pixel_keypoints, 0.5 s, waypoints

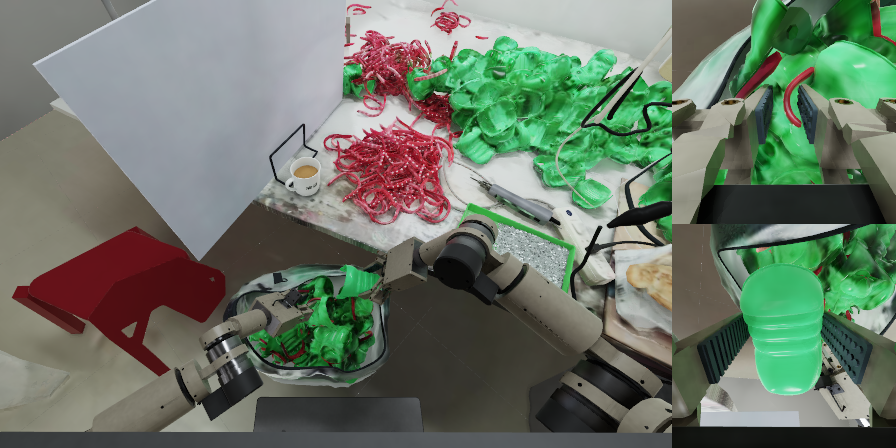R 70 137 744, -49 40 77, -22 81 -55, 58. L -73 199 823, 41 3 91, 75 55 -36, 21. Base. Head 0 58. Camera 672, -1 -54 -84

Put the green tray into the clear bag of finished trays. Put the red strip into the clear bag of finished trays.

R546585505516594490514616520 L440624449475619454461600459 B500500500 E500500
